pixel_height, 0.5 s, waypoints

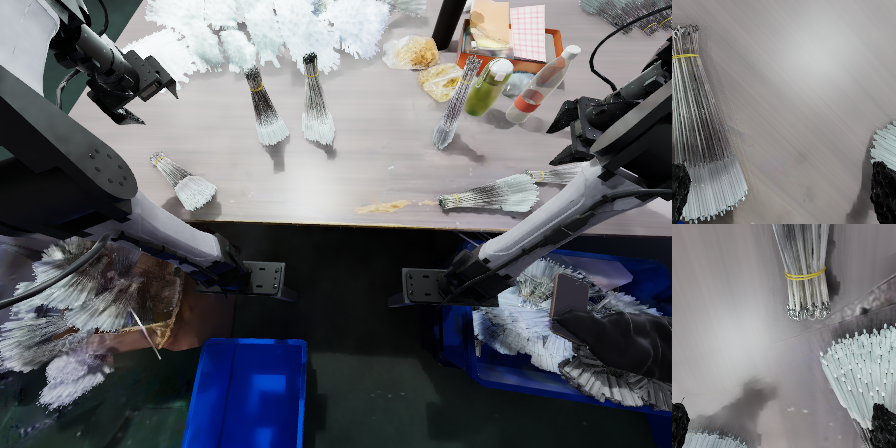R 508 439 371, -8 99 12, -19 10 -98, 89. L -400 349 421, -15 92 35, 74 -14 66, 90. Camera 560, -2 93 37, 100 2 0

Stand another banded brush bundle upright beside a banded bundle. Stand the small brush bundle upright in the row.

R573147126494492470501 L151126169483492493501
